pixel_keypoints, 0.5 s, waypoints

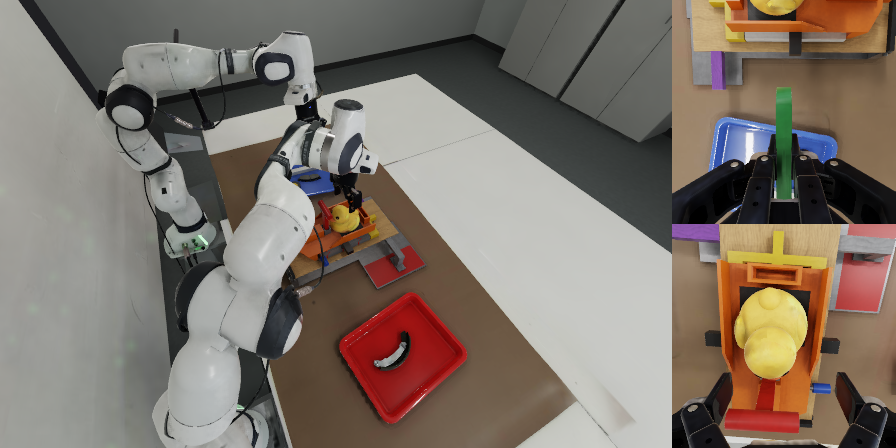R 28 -69 912, -1 61 79, 51 69 -52, 88. L -88 -289 1010, 9 74 66, -89 35 -28, 13. Camera 951, 0 -61 -79

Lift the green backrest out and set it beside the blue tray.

R508431532498456528515485530 L456319523460371520465369516
